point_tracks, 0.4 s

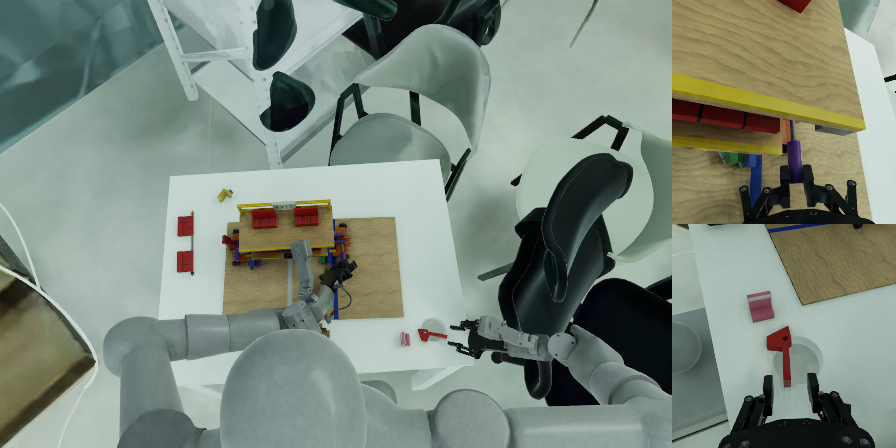R 296 276 1221, -77 2 63, 23 -92 32, 32. L 17 108 1300, 35 -44 83, 82 -28 -50, 13. Camera 1278, -1 -40 -92
0: (504.6, 342.5, 1.145)
1: (454.7, 346.9, 1.213)
2: (458.0, 325.9, 1.230)
10: (325.8, 290.4, 1.200)
11: (347.9, 263.8, 1.292)
12: (337.5, 266.8, 1.308)

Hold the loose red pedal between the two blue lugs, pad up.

0: (496.0, 343.7, 1.163)
1: (447.3, 347.6, 1.231)
2: (450.9, 326.9, 1.248)
10: (325.9, 290.4, 1.200)
11: (345.9, 264.4, 1.295)
12: (339.6, 266.2, 1.305)
